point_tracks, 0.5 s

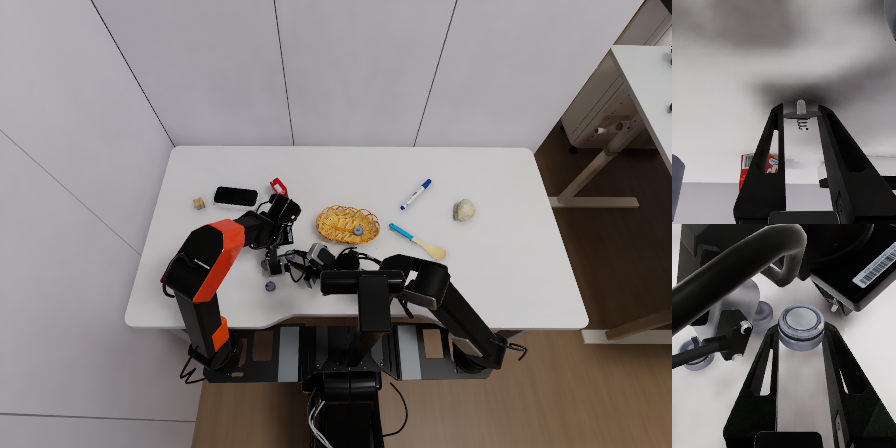R -115 87 963, -89 -30 34, 43 -78 45, 26. L -174 41 1036, -8 10 99, -98 15 -10, 22. Camera 937, 1 -49 -87
0: (332.9, 272.9, 0.922)
1: (288.2, 264.3, 0.953)
2: (296.7, 250.1, 0.973)
10: (270.7, 235.5, 0.917)
11: (267.2, 239.6, 1.034)
12: (282.0, 237.3, 1.038)

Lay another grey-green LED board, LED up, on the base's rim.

0: (332.9, 272.9, 0.922)
1: (290.6, 260.3, 0.958)
2: (294.3, 254.1, 0.967)
10: (271.3, 230.3, 0.911)
11: (268.5, 238.9, 1.026)
12: (281.1, 236.1, 1.031)
